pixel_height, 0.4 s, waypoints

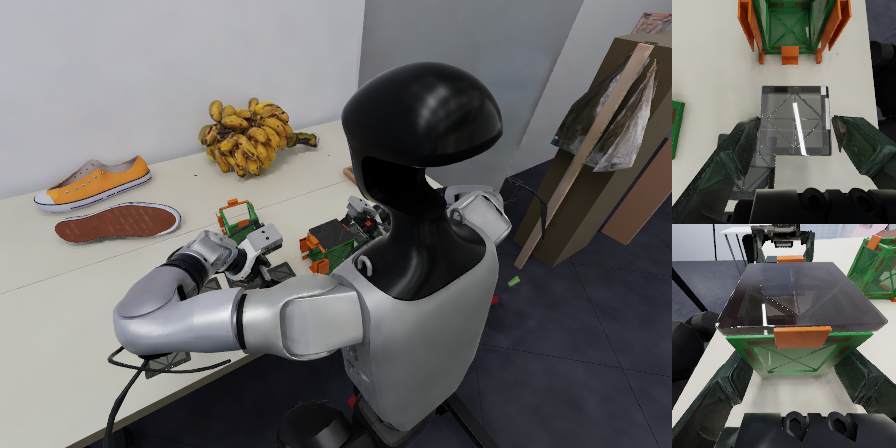R 9 535 533, -78 42 -47, -51 1 86, 73. L -125 535 443, 53 79 32, 53 -1 -85, 73. Camera 572, 0 66 75, 100 0 0

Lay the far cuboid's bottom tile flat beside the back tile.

R339247035500501498487 L230304037500500501489
